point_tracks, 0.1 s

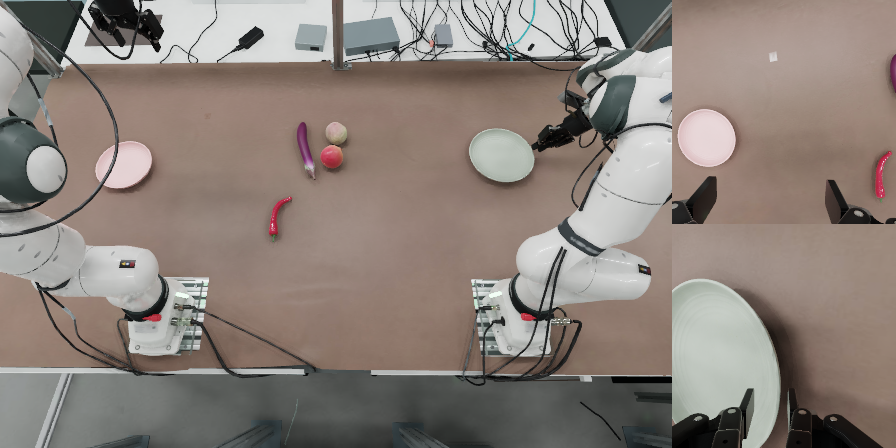R 704 -267 1269, -46 38 80, 88 13 45, 32. L -487 -440 912, -2 38 92, 98 17 -4, 89. Camera 1127, -2 -40 -92
0: (572.1, 126.7, 1.173)
1: (533.5, 145.5, 1.257)
2: (543.0, 149.0, 1.280)
10: (115.6, 2.8, 0.801)
11: (162.2, 51.3, 0.910)
12: (120.3, 44.8, 0.915)

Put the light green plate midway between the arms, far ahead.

0: (568.1, 130.0, 1.187)
1: (530.4, 148.7, 1.272)
2: (540.0, 151.9, 1.295)
